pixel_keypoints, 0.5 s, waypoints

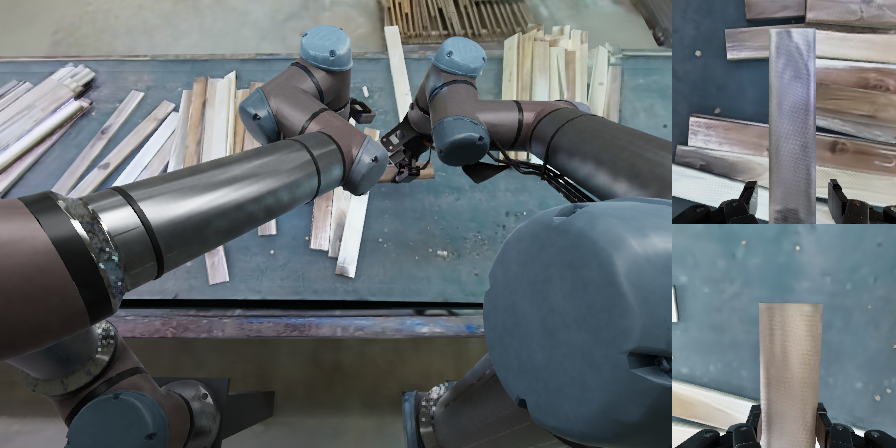R 138 -125 787, -19 43 88, 7 90 -43, 45. L -10 -124 762, 2 43 90, -7 -90 43, 60. Camera 767, -1 -43 -90

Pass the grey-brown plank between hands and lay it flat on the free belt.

R578372500557415489559428511 L494362492494397491497436495
